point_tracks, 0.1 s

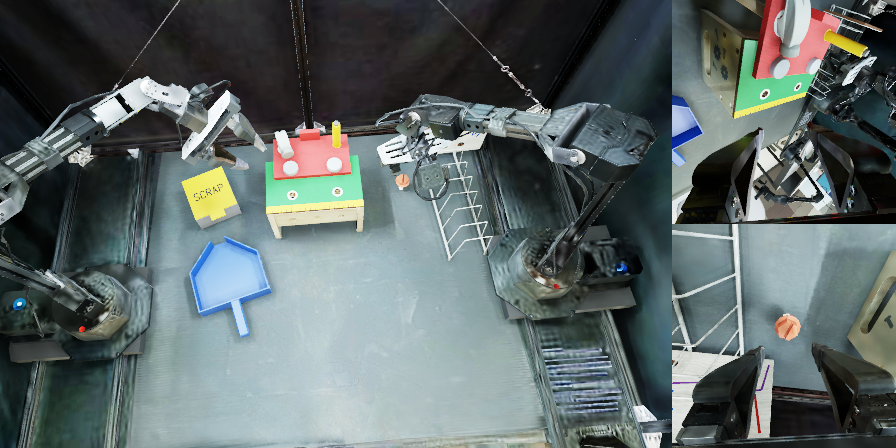R 160 -126 1045, 2 41 91, -95 28 -11, 48. L -161 -131 886, 72 37 59, 66 -63 -41, 44. Camera 983, -2 -42 -91
0: (412.8, 138.7, 0.935)
1: (419.6, 165.3, 1.048)
2: (391.9, 173.2, 1.041)
10: (197.9, 126.0, 0.816)
11: (263.0, 145.4, 0.873)
12: (243.6, 168.0, 0.899)

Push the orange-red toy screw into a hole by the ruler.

0: (412.1, 142.2, 0.947)
1: (419.0, 168.7, 1.059)
2: (391.3, 176.3, 1.052)
10: (197.9, 126.1, 0.816)
11: (263.0, 145.3, 0.874)
12: (243.5, 168.2, 0.900)
